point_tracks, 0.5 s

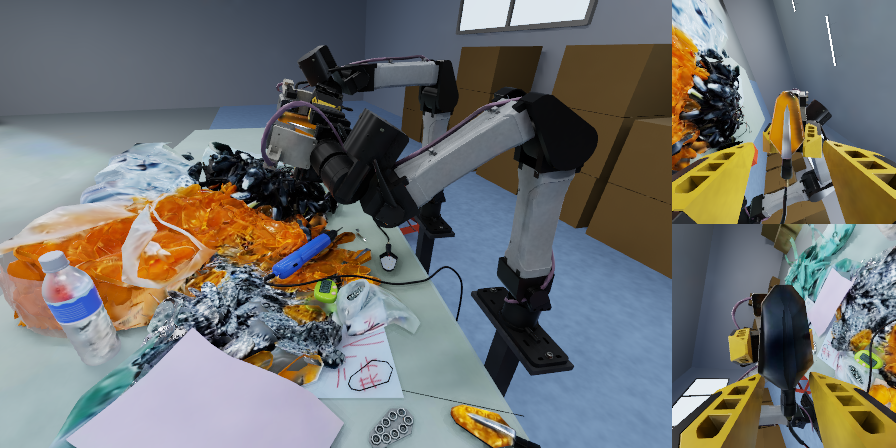R -35 -189 625, -12 69 -71, -32 65 69, 44. L -49 -163 576, -38 -60 71, 31 -80 -51, 70. Camera 503, -1 -87 -49
0: (327.0, 103.8, 0.710)
1: (323.3, 114.5, 0.603)
2: (314.3, 142.3, 0.647)
10: (333.7, 165.5, 0.491)
11: (316.1, 110.9, 0.553)
12: (302.9, 157.4, 0.599)

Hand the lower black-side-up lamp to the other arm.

0: (327.0, 103.8, 0.710)
1: (322.5, 117.0, 0.606)
2: (315.0, 140.1, 0.643)
10: (328.7, 166.5, 0.512)
11: (313.2, 111.9, 0.571)
12: (300.0, 156.5, 0.619)
